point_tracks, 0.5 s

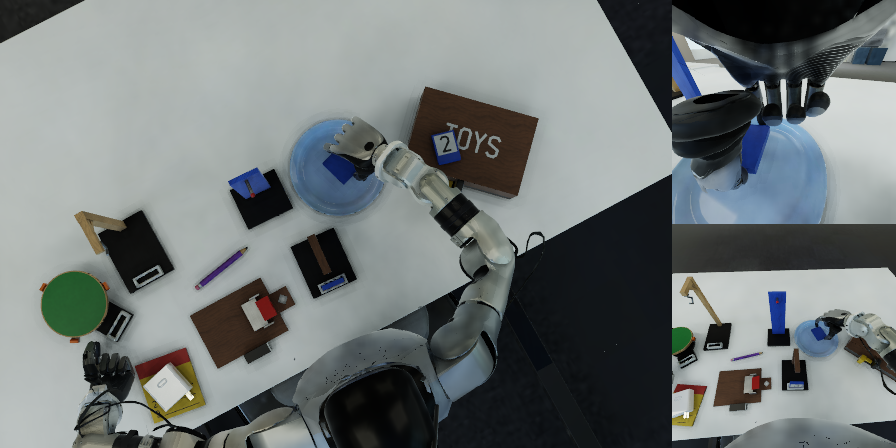R 21 -111 1296, -18 25 95, 72 69 -5, 52, tips -10 -59 139, -11 -125 136, 5 -76 88, 19 -80 86, 30 -85 75. L -420 211 1279, -32 -93 20, 1 21 98, 24, tips -2 78 134, -4 115 134, 7 79 84, 22 81 85, 36 82 77. Camera 1339, 0 -7 -100
0: (362.3, 136.0, 1.181)
1: (332.9, 146.6, 1.297)
2: (362.5, 174.9, 1.294)
3: (-0.010, -0.059, 0.139)
4: (-0.011, -0.125, 0.136)
5: (0.005, -0.076, 0.088)
6: (0.019, -0.080, 0.086)
7: (0.030, -0.085, 0.075)
10: (111.5, 413.7, 1.255)
11: (97.9, 346.5, 1.300)
12: (89.5, 345.4, 1.257)
13: (-0.002, 0.078, 0.134)
14: (-0.004, 0.115, 0.134)
15: (0.007, 0.079, 0.084)
16: (0.022, 0.081, 0.085)
17: (0.036, 0.082, 0.077)

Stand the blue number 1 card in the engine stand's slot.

0: (370.5, 132.2, 1.174)
1: (346.0, 152.7, 1.286)
2: (357.2, 163.6, 1.286)
10: (111.4, 413.7, 1.255)
11: (98.2, 346.6, 1.302)
12: (89.0, 345.4, 1.255)
13: (-0.001, 0.079, 0.134)
